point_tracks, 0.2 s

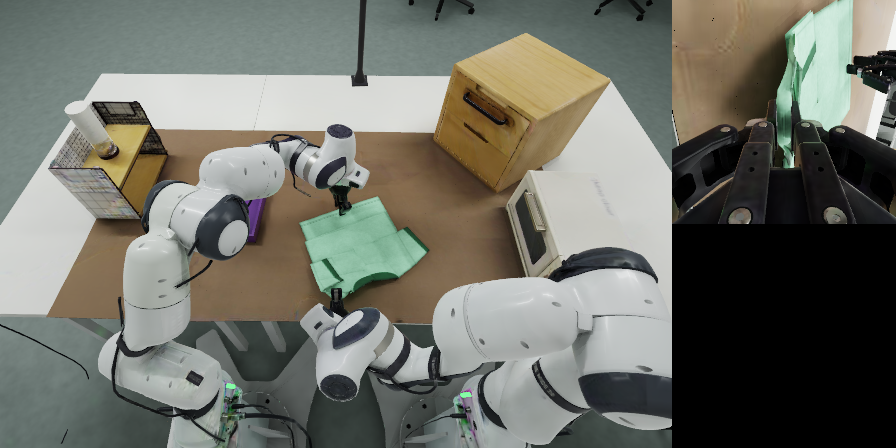R 2 199 991, -2 -31 95, -3 -95 -31, 12. L 14 -54 1238, 1 56 83, 37 77 -53, 39. Camera 1008, -1 -56 -83
0: (337.7, 321.2, 0.877)
1: (336.9, 301.7, 0.996)
2: (336.5, 291.4, 0.986)
10: (340.0, 185.4, 1.139)
11: (343.2, 214.7, 1.223)
12: (336.9, 201.9, 1.254)

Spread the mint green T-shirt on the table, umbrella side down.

0: (337.7, 321.2, 0.877)
1: (336.8, 299.7, 0.994)
2: (336.6, 293.3, 0.988)
10: (339.7, 186.2, 1.139)
11: (342.7, 214.9, 1.224)
12: (336.7, 203.0, 1.253)
